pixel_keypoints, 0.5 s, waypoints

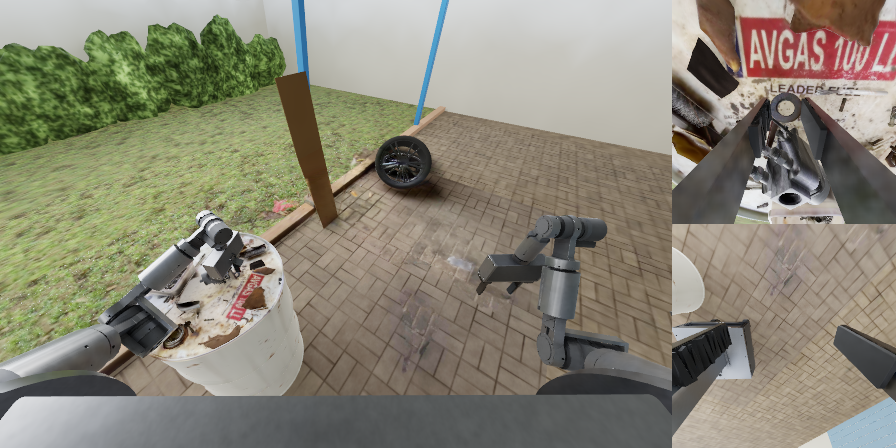R 541 225 777, 3 73 68, 100 -2 -2, 96. L -406 200 924, 0 72 70, -20 68 -70, 27. Base. Camera 850, 0 -73 -69

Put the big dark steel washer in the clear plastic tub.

R675567500 L365531421379562448381550437 B500500500
